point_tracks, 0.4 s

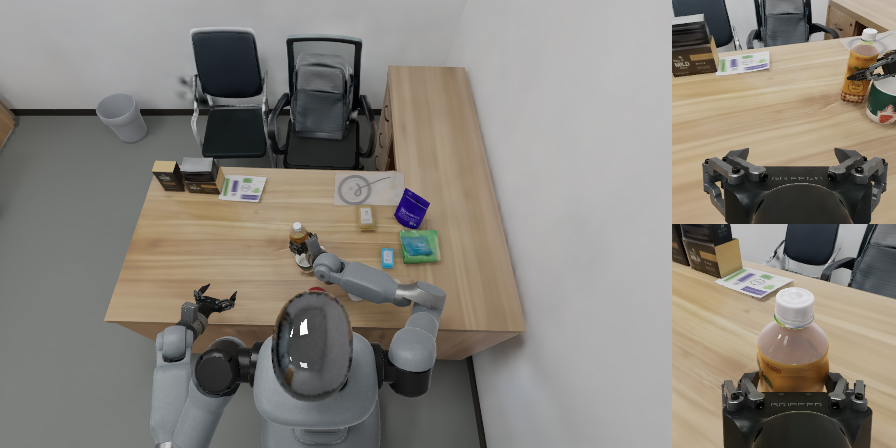R -155 54 1478, -41 -33 85, 87 -43 25, 75. L -407 229 1286, 18 -40 90, 97 24 -9, 102. Camera 1405, 2 -48 -88
0: (308.7, 248.3, 1.376)
1: (288.4, 242.0, 1.466)
2: (308.8, 232.0, 1.490)
10: (206.7, 307.6, 1.178)
11: (239.4, 291.7, 1.281)
12: (207.7, 283.1, 1.291)

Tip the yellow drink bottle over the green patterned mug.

0: (308.3, 248.2, 1.375)
1: (291.7, 240.1, 1.469)
2: (304.9, 233.7, 1.485)
